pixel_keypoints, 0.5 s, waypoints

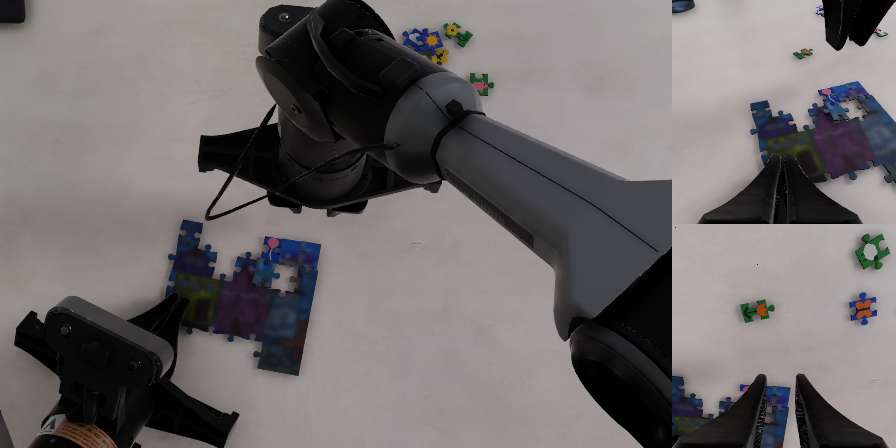R -15 -21 834, -7 30 95, 99 9 4, 18. L -121 67 834, 34 -58 74, 90 43 -8, 2. Camera 831, 6 -31 -95

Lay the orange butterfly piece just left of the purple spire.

R562303523515404518577403520 L253808501346645502325630502
